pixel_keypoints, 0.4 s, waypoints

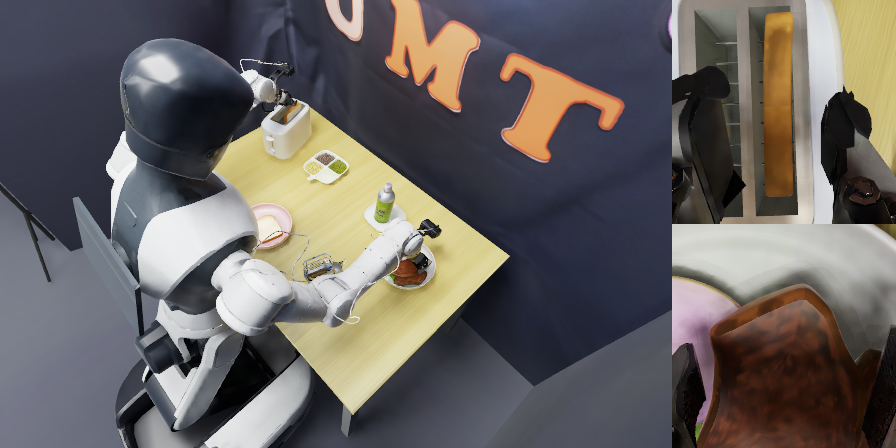R 286 130 1416, 35 36 86, 64 58 -50, 72. L -183 -489 1607, 38 -8 92, 84 44 -31, 35. Camera 1256, 0 -58 -81

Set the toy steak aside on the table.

R575533458572538460590561463 L439307500459320501450314499
